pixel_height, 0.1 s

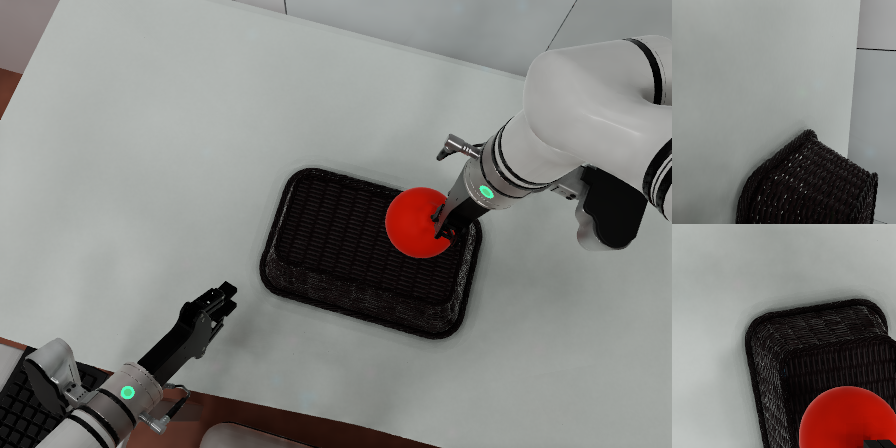R 116 679 210, -16 99 6, -42 -1 -91, 1. L -136 804 142, 53 45 72, 13 -88 45, 24. Camera 914, 0 96 29, 100 0 0

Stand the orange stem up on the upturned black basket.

R397214226499501501499 L225300110500500500499
